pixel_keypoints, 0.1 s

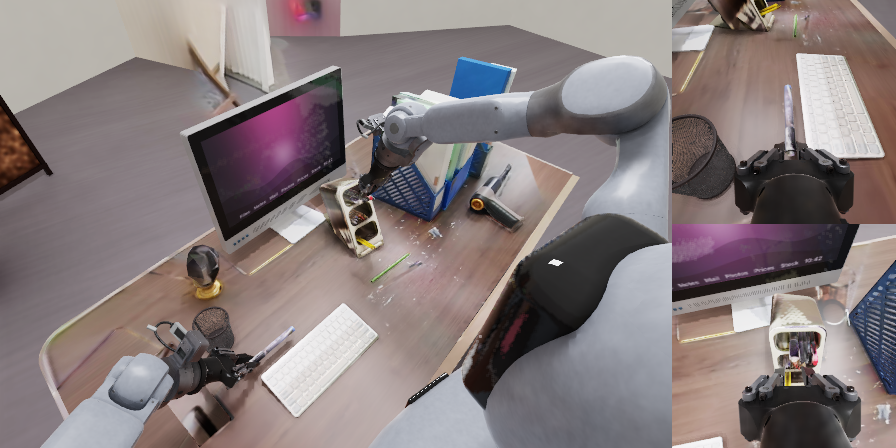R 79 -78 1017, -23 42 88, 81 -41 41, 25. L -191 323 865, 48 19 86, 71 49 -51, 18. Camera 879, 0 -71 -71

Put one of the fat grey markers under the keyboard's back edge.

R544421500522462499537451502 L381715500422709505417700495
